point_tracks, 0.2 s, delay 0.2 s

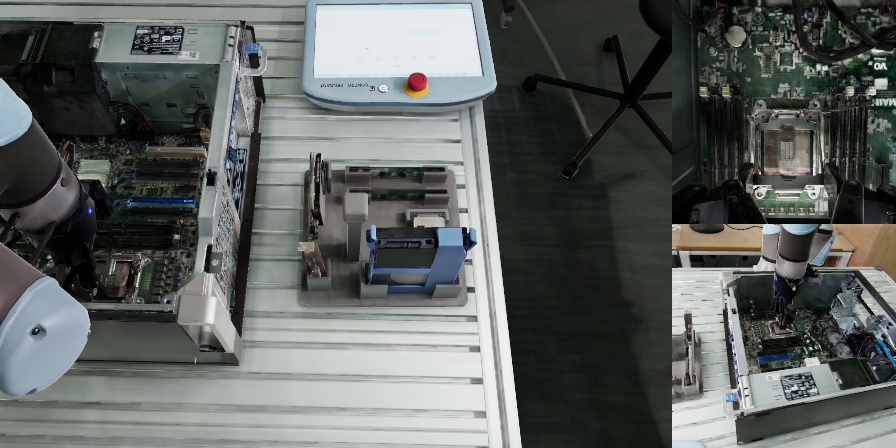R -289 53 724, 0 46 89, 3 -89 46, 61. Camera 734, -1 -46 -89
0: (62.7, 221.8, 0.617)
1: (96.0, 297.6, 0.705)
2: (109.8, 237.8, 0.742)

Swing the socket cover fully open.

0: (41.6, 214.1, 0.603)
1: (79.7, 287.5, 0.694)
2: (92.4, 236.0, 0.725)
